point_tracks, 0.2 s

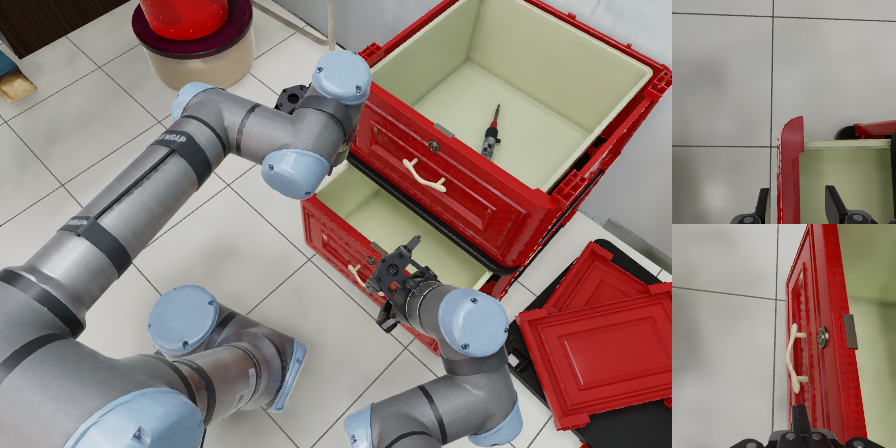R 99 123 922, -22 2 98, 68 -72 16, 0. L -32 -85 960, -13 34 93, 68 -65 33, 42. Camera 1119, 0 -51 -86
0: (417.6, 302.9, 0.804)
1: (388.7, 298.3, 0.920)
2: (396.2, 289.8, 0.923)
10: (325.9, 146.3, 0.848)
11: (330.0, 167.0, 0.970)
12: (306.5, 188.1, 0.950)

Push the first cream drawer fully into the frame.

0: (408.5, 308.9, 0.821)
1: (386.0, 301.0, 0.939)
2: (393.3, 292.6, 0.941)
10: (319.3, 138.6, 0.845)
11: (324.4, 160.1, 0.968)
12: (300.6, 181.3, 0.947)
